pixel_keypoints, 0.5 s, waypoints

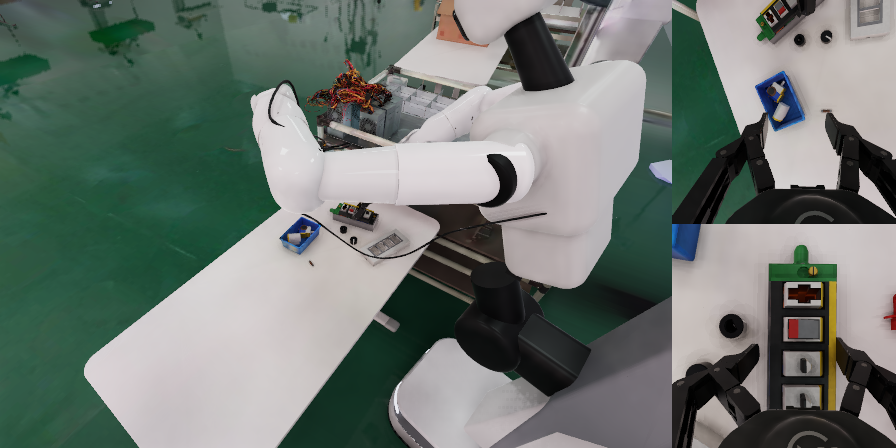R 81 -46 1375, -42 49 76, 40 -66 64, 76. L -74 -80 1047, 11 34 93, 50 79 -35, 59. Camera 997, 0 -70 -71

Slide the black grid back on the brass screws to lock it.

R535450487517489483525463490 L469435500483478499469445502
